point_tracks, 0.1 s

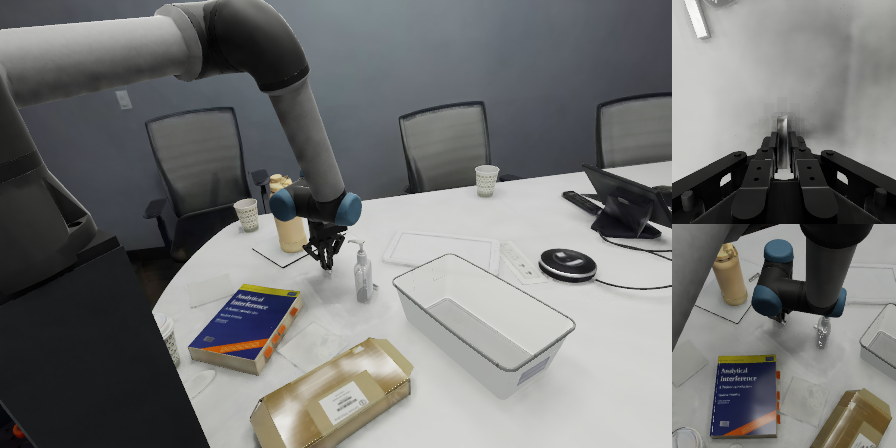R -28 116 1104, 10 89 45, -90 28 -34, 9. Camera 645, -11 -88 -46
0: (321.9, 227.4, 1.050)
1: (331.1, 261.2, 1.109)
2: (322.2, 264.3, 1.099)

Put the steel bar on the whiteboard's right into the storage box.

0: (319.7, 209.1, 1.025)
1: (328.0, 245.1, 1.083)
2: (321.7, 247.1, 1.076)
